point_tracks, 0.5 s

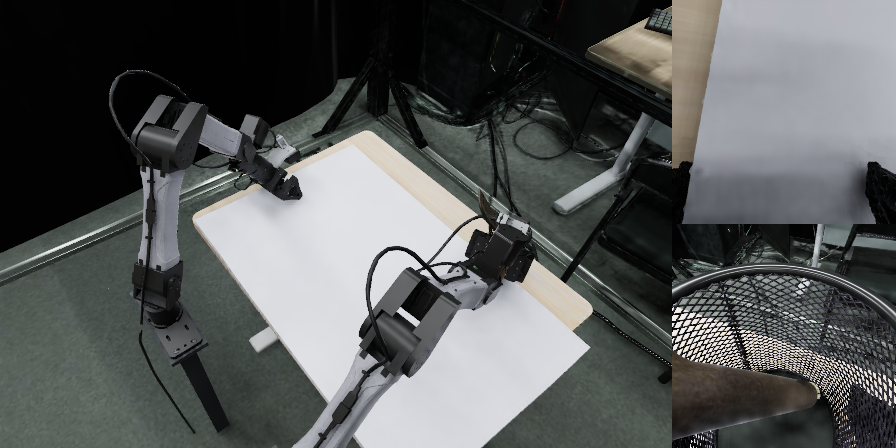R 370 49 1093, 46 -28 84, 86 39 -34, 84. L -128 -94 1312, 53 36 77, 65 42 -64, 94. Camera 953, 0 -66 -75
0: (493.4, 265.1, 0.992)
1: (481.1, 236.7, 1.111)
2: (527.0, 255.8, 1.076)
10: (258.2, 168.5, 1.220)
11: (300.6, 196.9, 1.276)
12: (275.4, 180.9, 1.349)

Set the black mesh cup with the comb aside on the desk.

0: (526.1, 267.5, 0.977)
1: (522.6, 241.0, 1.092)
2: (565.1, 265.6, 1.047)
10: (252.2, 156.6, 1.223)
11: (296.3, 186.8, 1.259)
12: (275.3, 174.8, 1.345)
